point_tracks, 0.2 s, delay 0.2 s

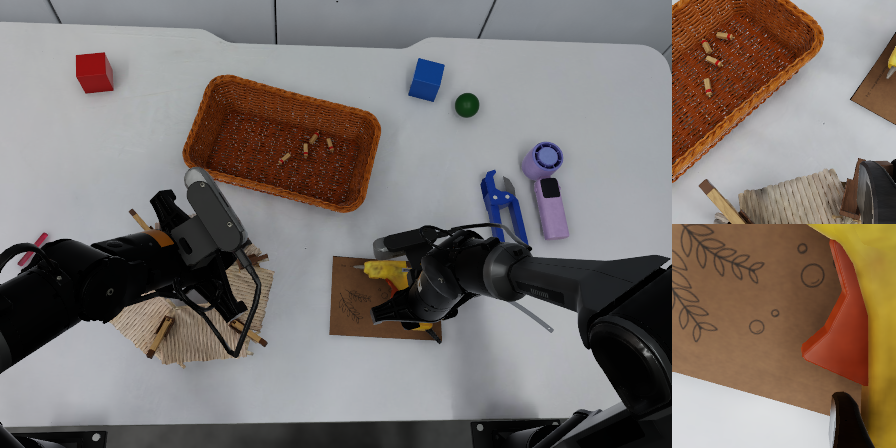R 119 133 843, -7 40 92, 96 -23 18, 29. L -117 22 678, 44 -14 89, 56 82 -14, 6. Camera 862, 7 -38 -92
0: (435.9, 290.3, 0.734)
1: (401.3, 318.1, 0.839)
2: (432.3, 309.6, 0.848)
10: (166.6, 263.4, 0.572)
11: (243.2, 251.8, 0.676)
12: (231.5, 233.7, 0.680)

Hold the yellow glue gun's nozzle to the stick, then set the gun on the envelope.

0: (435.8, 290.8, 0.733)
1: (410.4, 316.0, 0.841)
2: (423.0, 312.5, 0.845)
10: (156.4, 268.3, 0.566)
11: (232.0, 263.0, 0.673)
12: (225.0, 247.8, 0.676)
